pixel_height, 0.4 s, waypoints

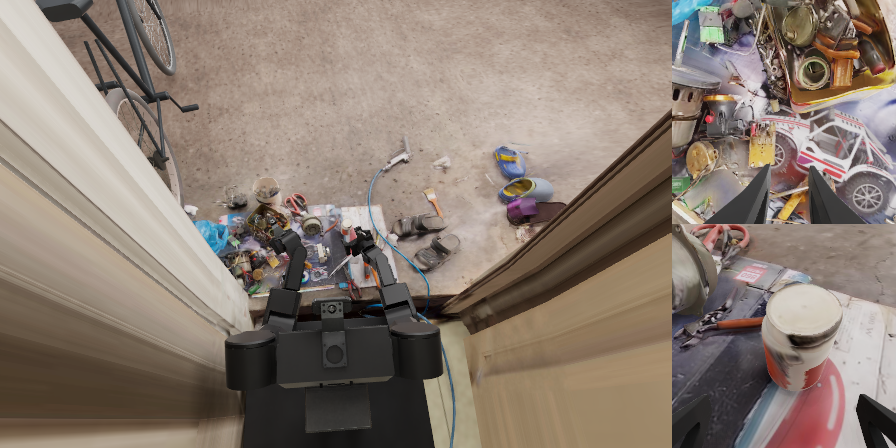R 75 1392 716, -49 45 75, 84 2 54, 89. L -227 1282 636, -37 83 41, 79 5 61, 25. Camera 1438, 0 87 49, 100 0 0

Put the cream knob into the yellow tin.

R354235053502500499501 L278242153499500501502
